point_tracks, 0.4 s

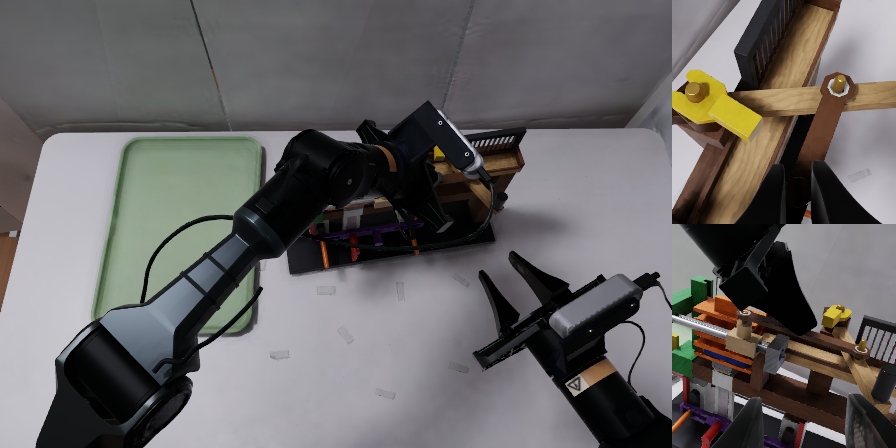R 189 54 611, -46 -74 49, 86 -51 5, 35. L 122 -63 690, 60 -4 80, 53 77 -36, 11. Camera 864, 0 -41 -91
0: (573.6, 362.5, 0.552)
1: (481.4, 283.8, 0.609)
2: (522.4, 259.1, 0.612)
10: (381.8, 172.0, 0.593)
11: (438.4, 184.3, 0.684)
12: (423.8, 166.3, 0.695)

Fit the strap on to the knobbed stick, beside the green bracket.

0: (573.6, 362.5, 0.552)
1: (480.9, 284.2, 0.609)
2: (522.7, 258.8, 0.612)
10: (382.5, 175.0, 0.601)
11: (437.7, 185.8, 0.692)
12: (424.9, 170.0, 0.702)
